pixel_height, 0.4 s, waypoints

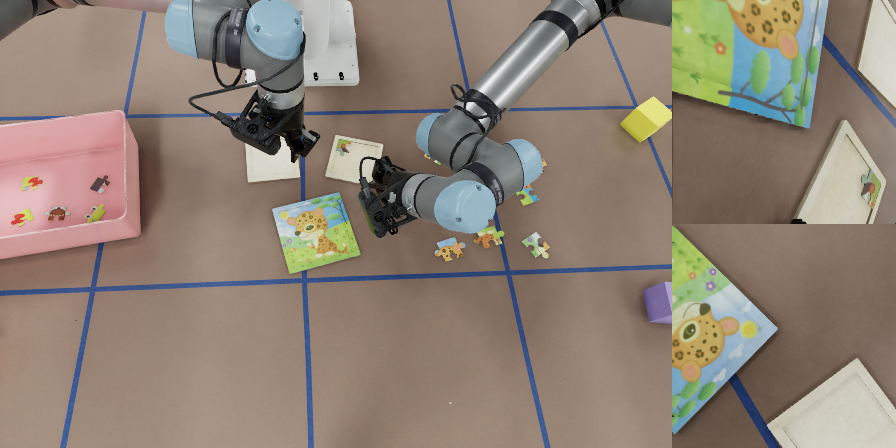R -69 741 492, -2 100 0, -88 -1 48, 40. L 113 797 455, -34 76 55, -39 -65 66, 0. Camera 815, 4 91 41, 100 -4 0

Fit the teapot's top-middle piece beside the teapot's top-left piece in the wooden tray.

R178166112499557499499 L375184018500500500501
